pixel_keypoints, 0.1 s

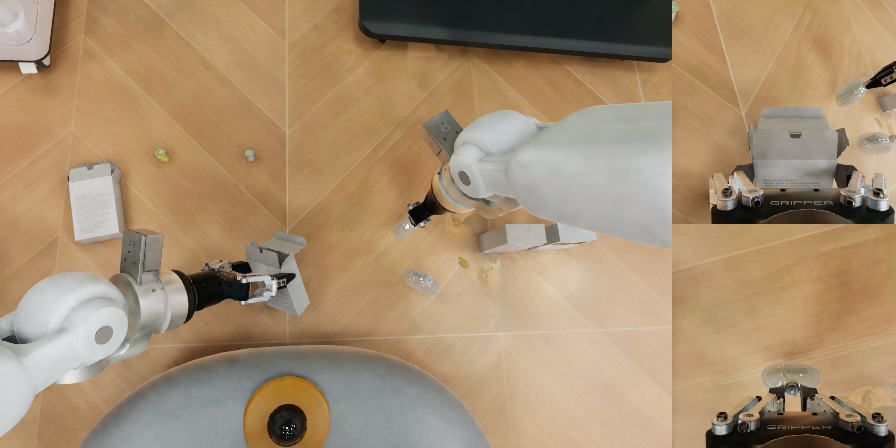R 143 -9 740, -11 22 97, 84 -50 21, 14. L -99 74 671, 56 -10 82, 82 17 -54, 74. Camera 776, 11 -22 -97

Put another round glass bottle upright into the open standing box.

R603465500573499501586487499 L373599502455586502416554495
